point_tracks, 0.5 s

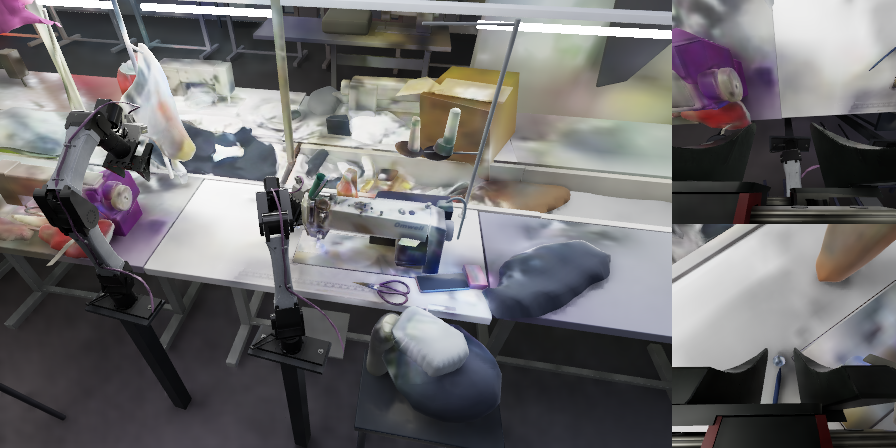R -136 -19 1521, 56 8 82, 70 48 -52, 41. L -642 -158 1252, 11 32 94, 97 16 -17, 87. Camera 1044, 0 -74 -67
0: (279.9, 216.2, 1.422)
1: (295.9, 215.4, 1.537)
2: (306.1, 222.9, 1.505)
10: (111.0, 156.3, 1.140)
11: (150.5, 176.7, 1.243)
12: (120.9, 172.3, 1.262)

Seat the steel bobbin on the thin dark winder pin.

0: (276.9, 220.5, 1.425)
1: (293.1, 219.8, 1.539)
2: (302.6, 226.8, 1.509)
10: (111.0, 156.3, 1.140)
11: (150.5, 176.7, 1.243)
12: (120.9, 172.2, 1.262)
